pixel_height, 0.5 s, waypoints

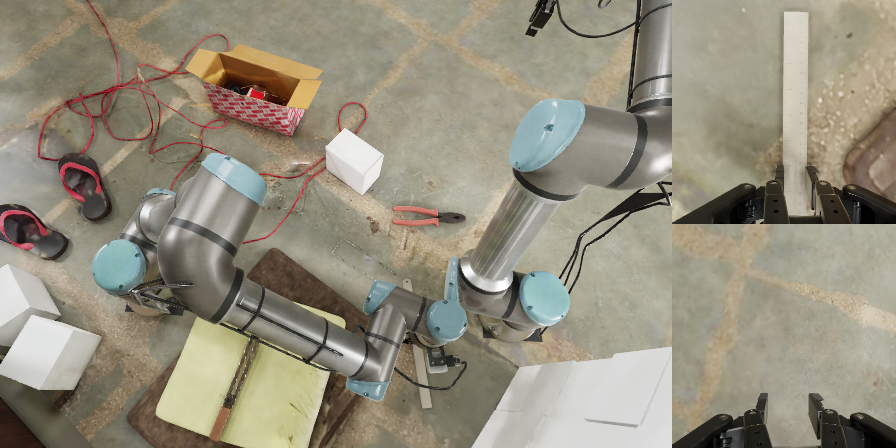R 492 737 829, 0 100 0, -36 0 -93, 42. L 221 1086 121, 0 100 0, -100 0 -9, 24. Camera 1099, 1 93 38, 100 -1 0

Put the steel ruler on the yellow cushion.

R533025362500500500499 L393333133500503500477
